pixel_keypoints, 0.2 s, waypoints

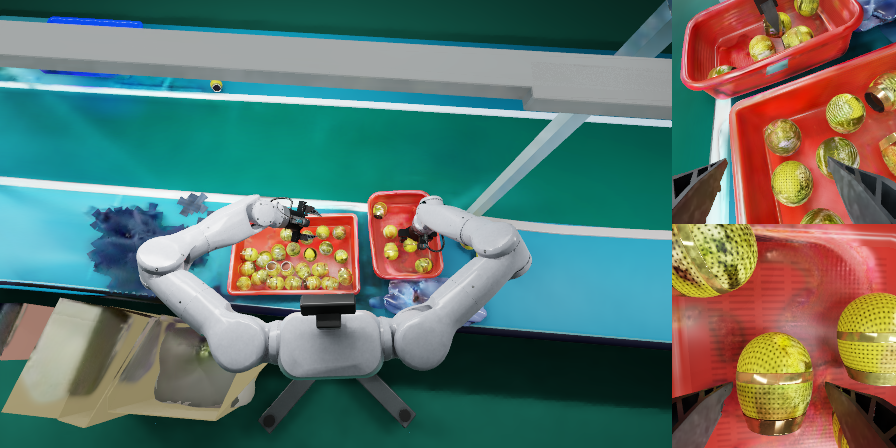R 287 68 1311, -11 41 91, -99 -1 -11, 64. L -68 7 1219, 70 16 70, -19 98 -4, 68. Camera 1310, -1 -34 -94

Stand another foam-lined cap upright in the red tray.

R583496478582515483558509480 L455494500479519500483487500
